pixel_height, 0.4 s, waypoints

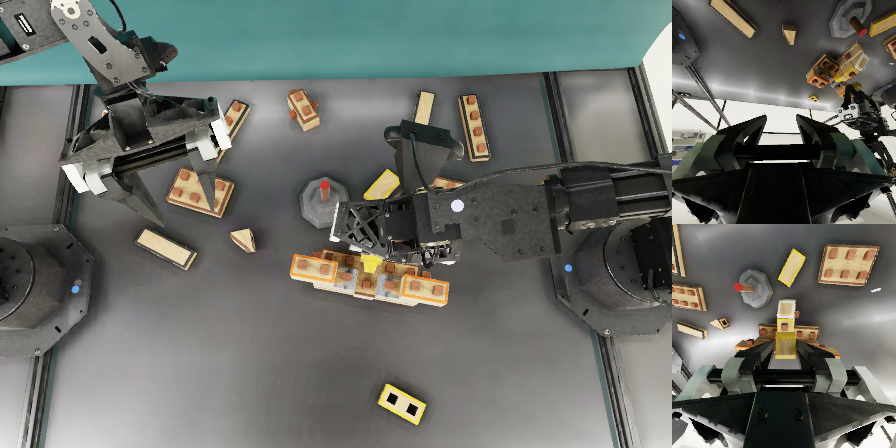R 71 575 155, -11 98 17, 98 13 -17, 30. L -163 453 162, 18 85 -49, 95 -2 32, 51. Camera 704, 1 96 29, 100 -1 0

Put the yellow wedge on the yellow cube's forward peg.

R381238125501500502470 L183204251500500500499
